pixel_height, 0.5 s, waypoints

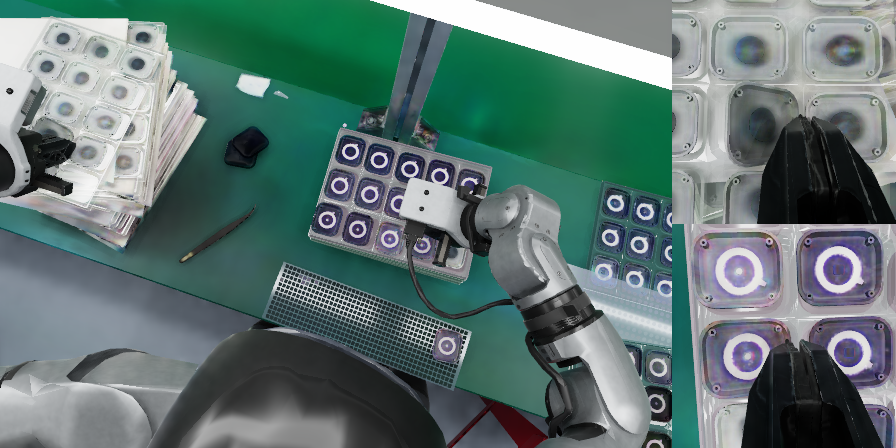R 121 666 144, -40 91 14, 30 -2 95, 2. L -300 536 209, 17 84 51, 95 0 -32, 1. Camera 720, 0 98 22, 100 0 0

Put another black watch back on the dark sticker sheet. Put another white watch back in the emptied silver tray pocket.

R428229066497499501498 L059142198500500499499
